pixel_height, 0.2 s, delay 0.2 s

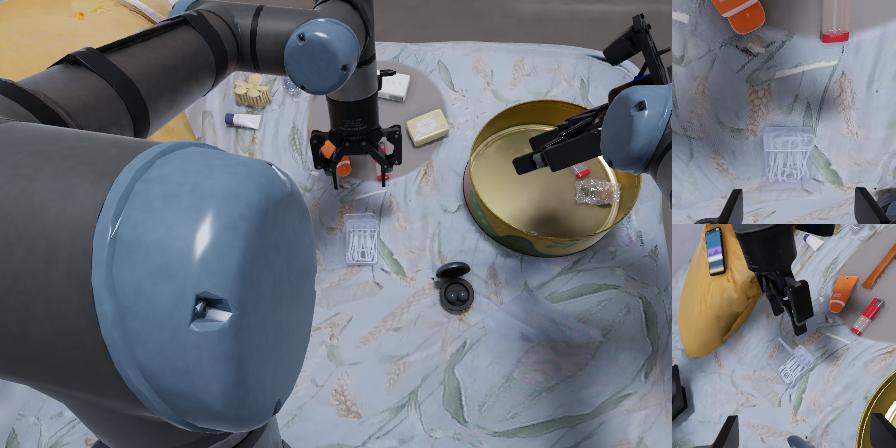R 215 524 338, -74 67 6, 51 51 69, 87. L -3 668 388, 5 92 -40, 100 -6 -2, 76. Camera 802, -6 90 42, 100 6 0

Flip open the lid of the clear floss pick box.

R523156278500500500501 L359179145500500500499
